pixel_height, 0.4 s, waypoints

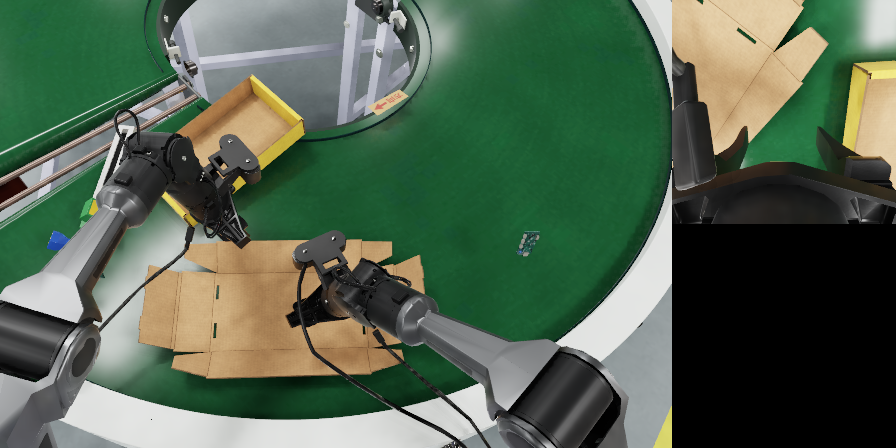R 36 811 307, -15 94 31, -89 1 -46, 82. L -128 750 413, 26 96 13, -63 7 78, 63. Camera 850, 5 88 48, 100 -5 0

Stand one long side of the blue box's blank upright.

R328290055508497503501 L249228098509538487501
